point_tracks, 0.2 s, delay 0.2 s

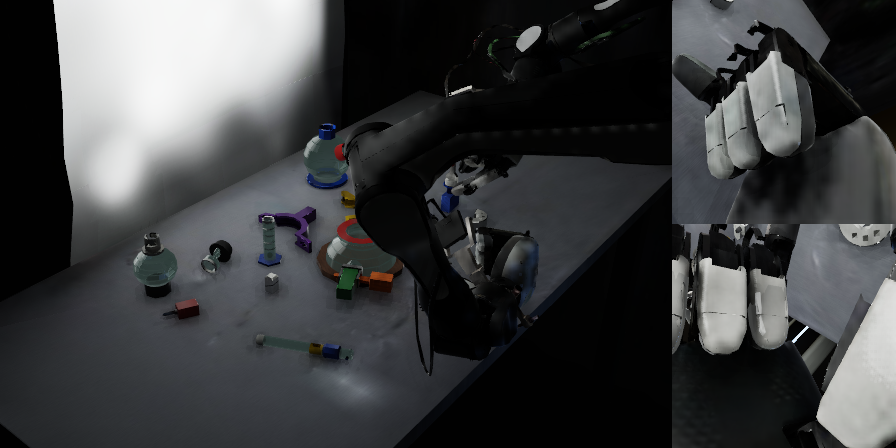R 208 -78 1429, -13 80 58, 30 -53 79, 57, tips 42 115 70, 45 33 77, 27 74 5, 40 74 -9, 51 73 -27. L 172 60 1253, -34 32 89, 82 -36 45, 21, tips 36 -97 68, 35 -49 69, 12 -75 5, 24 -76 -10, 38 -77 -26. Camera 737, 0 -86 -51
0: (479.3, 111.5, 1.360)
1: (458.6, 187.7, 1.399)
2: (467.3, 164.9, 1.460)
3: (0.042, 0.115, 0.070)
4: (0.045, 0.033, 0.077)
5: (0.027, 0.074, 0.005)
6: (0.040, 0.074, -0.009)
7: (0.051, 0.073, -0.027)
10: (498.8, 241.2, 1.146)
11: (467.1, 260.7, 1.262)
12: (445.5, 271.7, 1.243)
13: (0.036, -0.097, 0.068)
14: (0.035, -0.049, 0.069)
15: (0.012, -0.075, 0.005)
16: (0.024, -0.076, -0.010)
17: (0.038, -0.077, -0.026)

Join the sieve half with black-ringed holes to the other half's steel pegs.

0: (489.2, 134.8, 1.362)
1: (470.6, 212.0, 1.396)
2: (477.9, 186.6, 1.463)
3: (0.042, 0.114, 0.070)
10: (498.9, 241.2, 1.146)
11: (468.8, 260.1, 1.263)
12: (443.9, 272.7, 1.242)
13: (0.036, -0.096, 0.068)
